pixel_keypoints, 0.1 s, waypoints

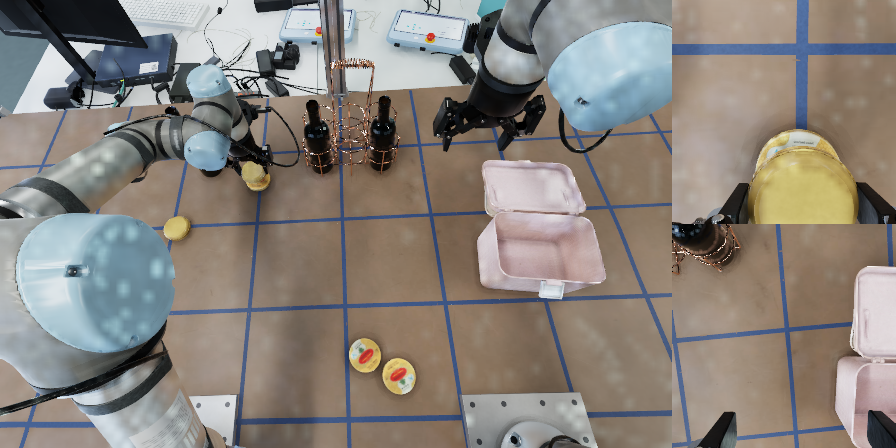R 235 -133 540, 9 38 92, 99 2 -11, 88. L -234 -149 887, 5 41 91, 100 -5 -4, 72. Camera 789, -5 -41 -91

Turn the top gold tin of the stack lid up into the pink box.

R635363637578438565635464565 L405383500427422501410423499
